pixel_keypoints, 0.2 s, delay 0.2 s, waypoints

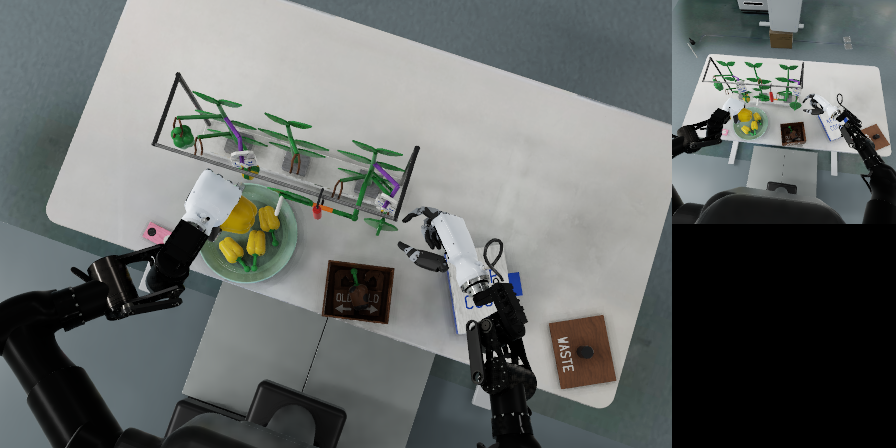R 125 17 1433, -95 -19 26, 23 -97 13, 37, tips -27 114 187, -32 173 207, -38 125 157, -59 130 148, -79 136 140. L -206 -27 1479, 8 18 98, 42 -90 13, 72, tips 8 94 195, 8 199 200, 23 127 151, 45 133 146, 66 138 140. Camera 1560, 0 -13 -99

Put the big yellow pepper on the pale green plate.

R631533500563538500570490501t500501499i500498500 L379461509402453507384507509t500500500
